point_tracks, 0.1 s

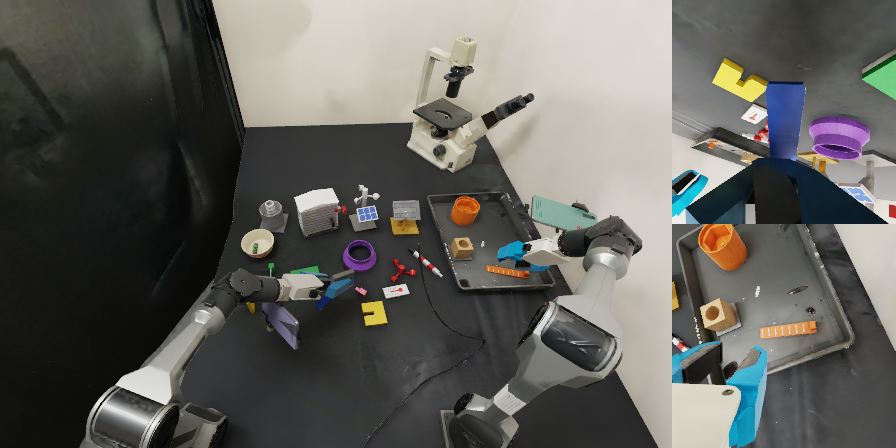R 479 100 872, -9 21 97, 91 42 -1, 38. L -12 178 839, 65 20 73, -63 -41 67, 21. Camera 858, -1 -66 -75
0: (540.0, 255.5, 0.755)
1: (499.4, 255.8, 0.872)
2: (518.4, 264.6, 0.872)
10: (298.3, 288.7, 0.751)
11: (326.9, 286.6, 0.853)
12: (336.4, 295.1, 0.826)

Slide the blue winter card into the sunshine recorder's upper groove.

0: (532.5, 255.9, 0.744)
1: (490.4, 253.0, 0.860)
2: (508.4, 263.7, 0.863)
10: (300.2, 285.8, 0.746)
11: (330.6, 283.5, 0.844)
12: (338.3, 288.8, 0.823)
